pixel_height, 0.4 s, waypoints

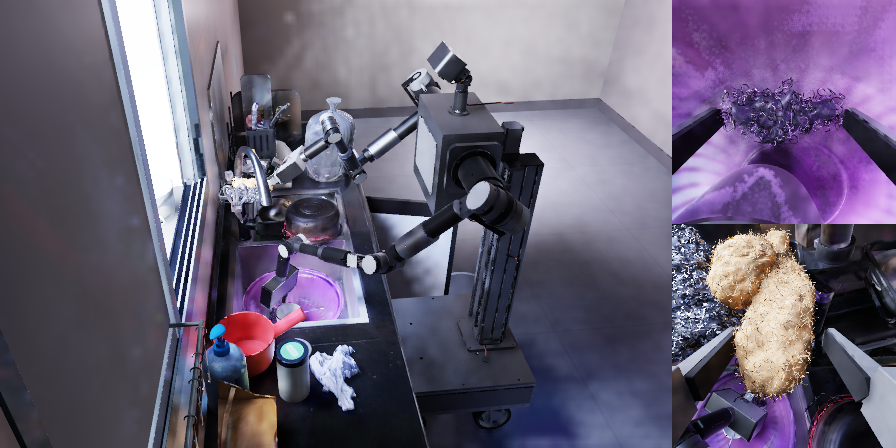R -237 1023 1743, -79 61 2, 11 11 99, 57. L -216 1455 1588, -16 98 11, 55 0 83, 82. Camera 1491, 0 56 83, 100 0 0

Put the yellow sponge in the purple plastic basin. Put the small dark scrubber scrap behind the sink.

R266183466501500500494 L276311024500500500495
